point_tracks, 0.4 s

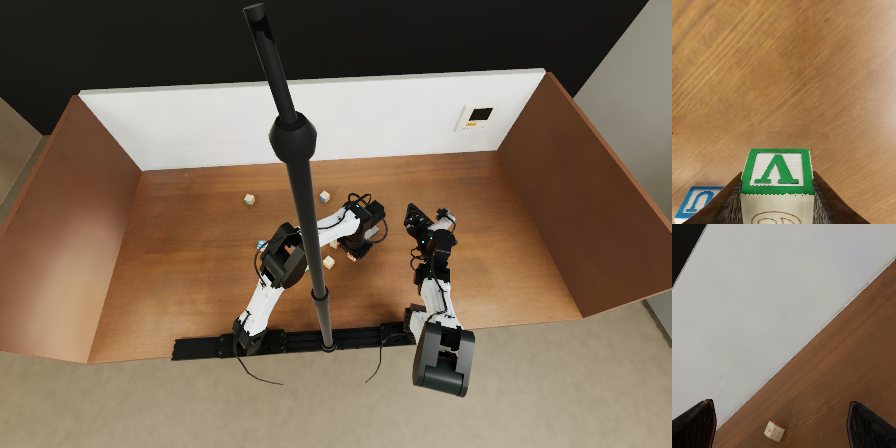R 248 -40 922, -13 -79 59, 64 39 67, 61. L 61 101 1027, 1 51 86, 77 55 -34, 30. Camera 995, 0 -52 -86
0: (428.0, 243.2, 0.851)
1: (409.7, 205.5, 0.895)
2: (421.6, 216.4, 0.950)
10: (355.2, 236.9, 0.923)
11: (359.4, 257.5, 1.018)
12: (348.1, 249.1, 1.035)

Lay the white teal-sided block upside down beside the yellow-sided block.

0: (427.8, 243.0, 0.850)
1: (409.3, 205.2, 0.894)
2: (421.3, 216.2, 0.948)
10: (354.6, 237.8, 0.927)
11: (357.4, 257.9, 1.022)
12: (348.3, 251.2, 1.035)
